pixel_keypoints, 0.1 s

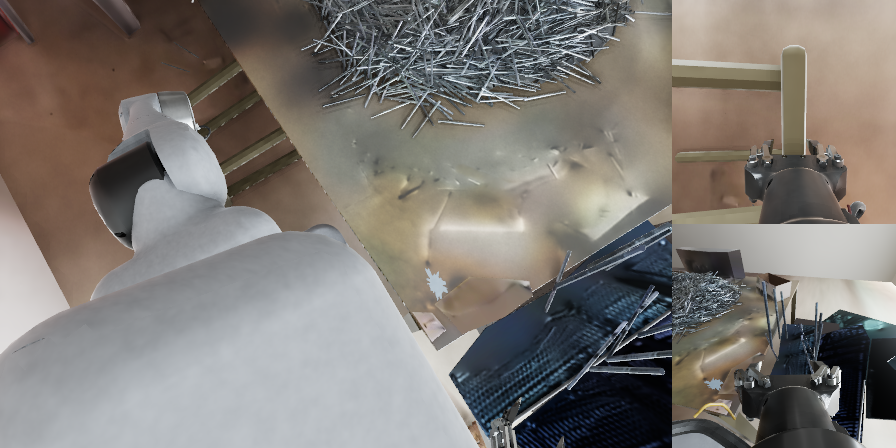R 334 322 828, 55 -49 68, 73 67 -11, 88. L -422 -207 1468, -4 11 99, -82 56 -10, 58. Camera 1627, 0 -18 -98

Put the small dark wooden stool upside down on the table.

L345376500350399501361388499
